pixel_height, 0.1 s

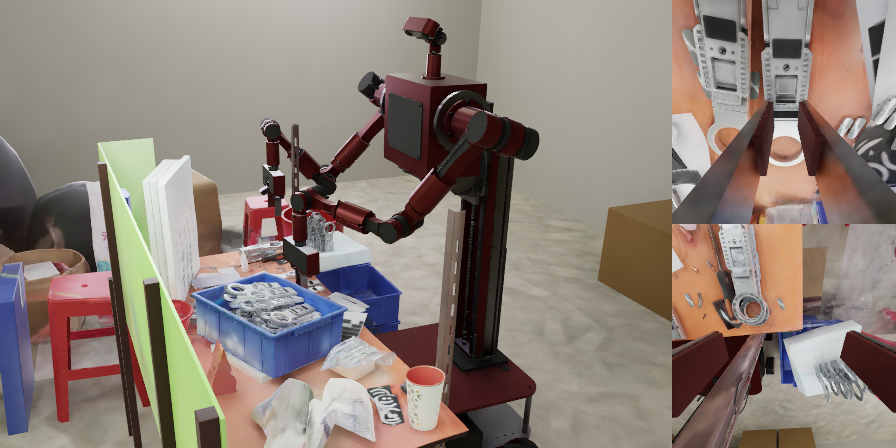R -225 751 2230, -1 100 2, -34 -2 94, 92. L -109 886 1849, 1 100 4, 53 3 -85, 19. Camera 917, 0 34 94, 100 0 0

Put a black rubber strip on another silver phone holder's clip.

R275208165 L302288024500500500493
